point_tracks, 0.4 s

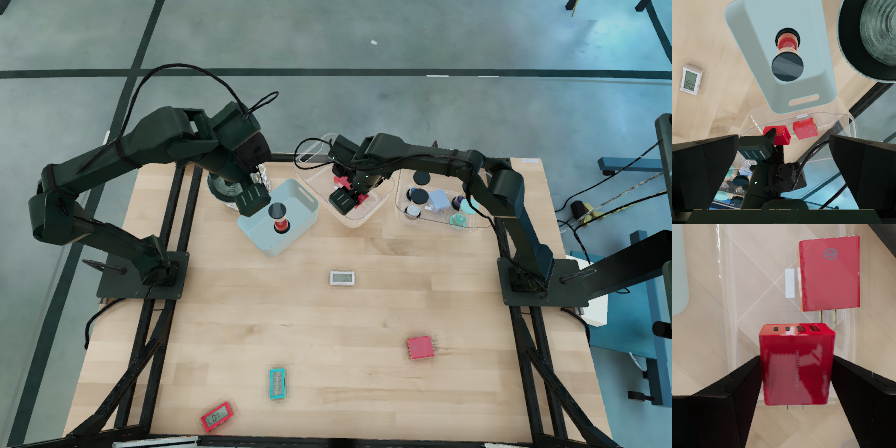R 57 -81 996, -15 27 95, 71 -64 30, 48. L -165 -87 784, 37 23 90, -44 -81 38, 73. Camera 935, 1 -41 -91
0: (366.9, 177.2, 0.882)
1: (347.9, 202.1, 0.986)
2: (365.1, 187.0, 1.006)
10: (223.3, 162.7, 0.676)
11: (252.0, 167.6, 0.802)
12: (267.3, 200.8, 0.766)

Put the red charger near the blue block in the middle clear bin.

0: (366.9, 177.2, 0.882)
1: (345.1, 204.6, 0.983)
2: (367.8, 184.6, 1.009)
10: (223.3, 162.7, 0.676)
11: (252.0, 167.4, 0.802)
12: (267.4, 201.0, 0.766)
